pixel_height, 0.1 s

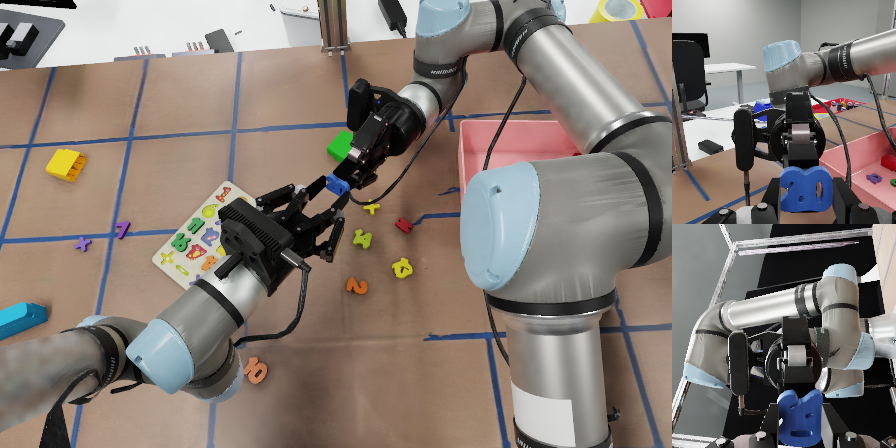R -26 551 314, -60 -20 -78, -10 98 -18, 30. L -39 547 295, 60 20 77, 79 -1 -61, 38. Camera 808, -6 91 41, 100 6 0

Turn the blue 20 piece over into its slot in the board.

R345178256500500500515 L330193263500500500462
